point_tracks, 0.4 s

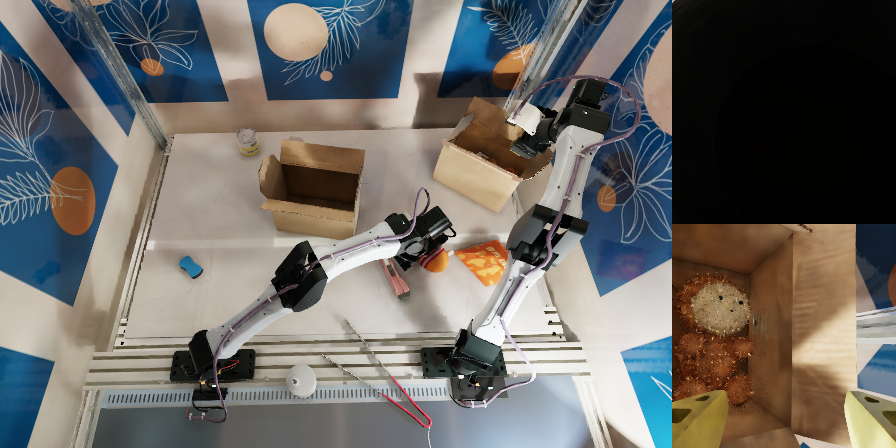R 474 -231 978, -14 -19 97, 50 -86 -10, 59. L 239 67 1057, 37 17 91, 76 -62 -19, 87. Camera 998, -1 -50 -87
0: (555.3, 130.9, 0.861)
1: (514.1, 146.6, 0.982)
2: (531.0, 119.3, 0.974)
10: (414.8, 242.9, 0.948)
11: (438.6, 236.3, 1.047)
12: (407.4, 260.2, 1.068)

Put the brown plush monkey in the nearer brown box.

0: (535.3, 138.1, 0.925)
1: (494.4, 155.8, 1.038)
2: (509.9, 132.1, 1.043)
10: (409.8, 239.4, 0.885)
11: (434.0, 234.0, 0.988)
12: (400.2, 258.9, 1.004)
